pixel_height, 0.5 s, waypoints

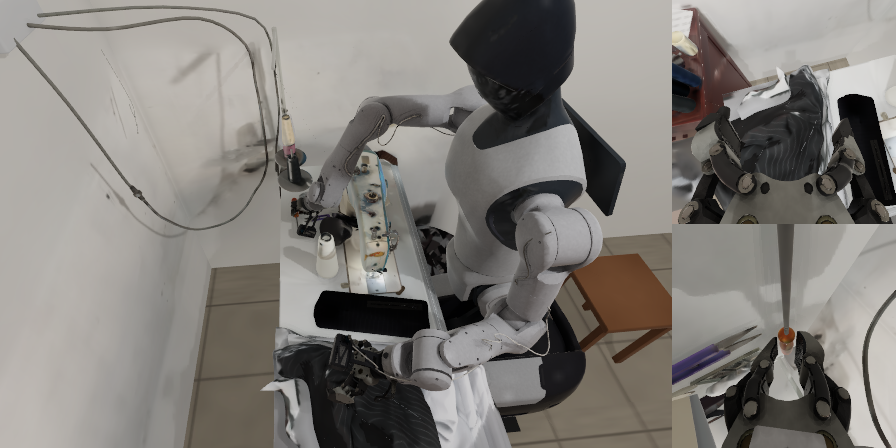R -165 1089 1018, -49 77 40, -87 -48 -15, 24. L -8 883 319, -79 59 14, 18 1 98, 121. Camera 1108, -1 75 66, 100 1 0

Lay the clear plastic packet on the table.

R297211022500499499515
